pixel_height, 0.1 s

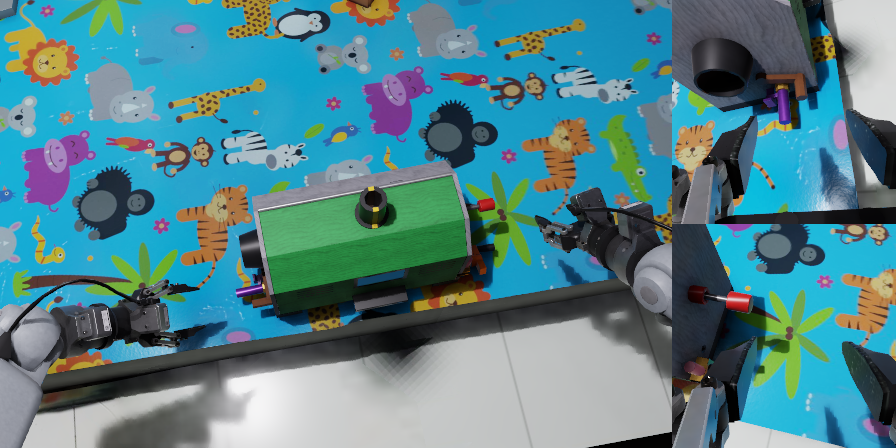R 368 1159 460, -24 76 60, 93 0 37, 59. L -232 1208 309, 66 68 32, 19 27 -94, 59. Camera 1605, 0 93 36, 100 0 0

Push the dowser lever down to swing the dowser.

done
